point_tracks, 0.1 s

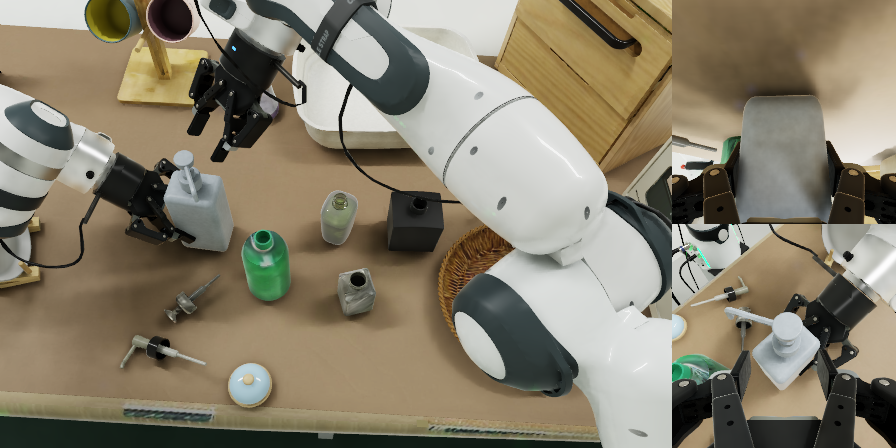R -182 -114 790, -53 74 42, -63 -67 39, 58. L -234 -2 934, 73 47 49, 20 -84 51, 62. Camera 851, 4 -52 -86
0: (246.0, 70.6, 0.740)
1: (222.2, 160.6, 0.775)
2: (192.3, 126.5, 0.806)
10: (130.1, 186.3, 0.876)
11: (203.7, 202.5, 0.955)
12: (187.5, 243.6, 0.914)

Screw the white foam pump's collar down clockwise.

0: (237.1, 87.6, 0.751)
1: (213.9, 175.4, 0.787)
2: (184.6, 140.4, 0.818)
10: (130.2, 186.3, 0.876)
11: (200.0, 212.2, 0.945)
12: (191.7, 233.3, 0.924)
